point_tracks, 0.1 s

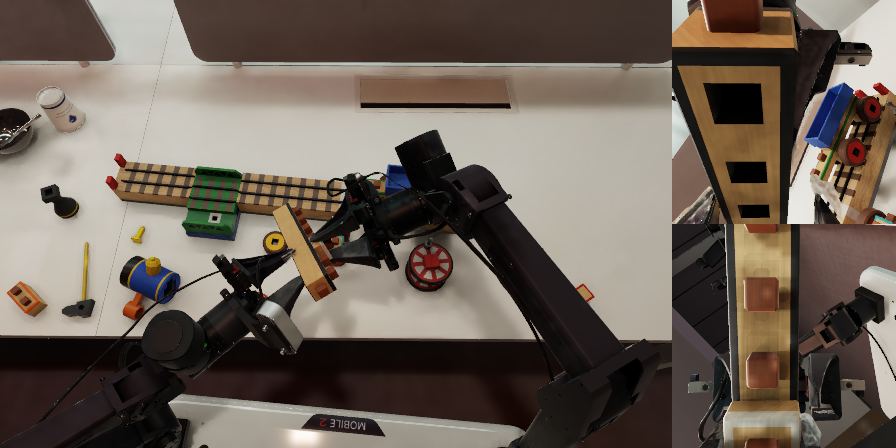R -16 32 641, -91 38 17, 41 74 53, 31. L -59 62 644, 74 -61 28, 40 74 53, 47. Camera 878, 0 -44 -90
0: (403.7, 214.2, 0.620)
1: (316.8, 233.9, 0.628)
2: (332.0, 259.4, 0.655)
10: (225.9, 324.0, 0.610)
11: (304.8, 283.4, 0.662)
12: (283.5, 250.8, 0.626)

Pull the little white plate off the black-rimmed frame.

0: (403.7, 214.2, 0.620)
1: (321.5, 241.8, 0.636)
2: (327.6, 251.9, 0.647)
10: (229.0, 320.2, 0.608)
11: (308.4, 279.6, 0.658)
12: (286.5, 246.7, 0.622)
